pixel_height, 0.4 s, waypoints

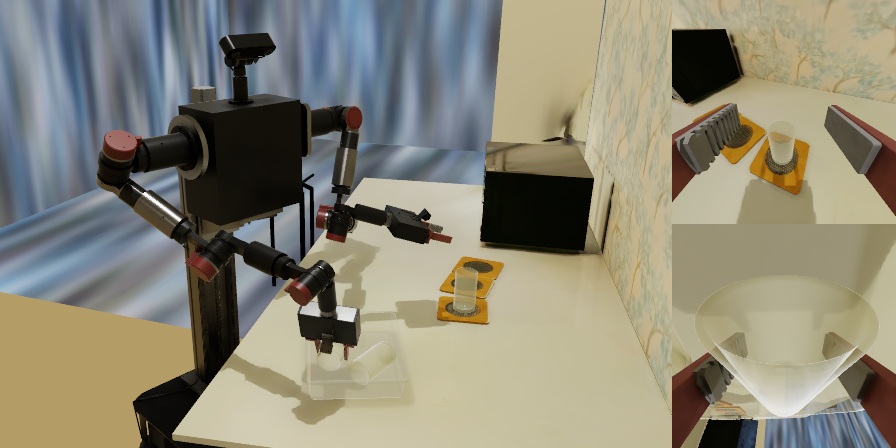R -8 855 1416, 6 92 38, -97 -4 25, 62. L 293 642 1680, 94 31 17, 17 1 -99, 70. Base. Head 0 48. Camera 890, 0 34 94, 100 0 0

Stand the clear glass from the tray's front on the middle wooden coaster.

R331346053500501501492 L442234248500500500501 B500500500
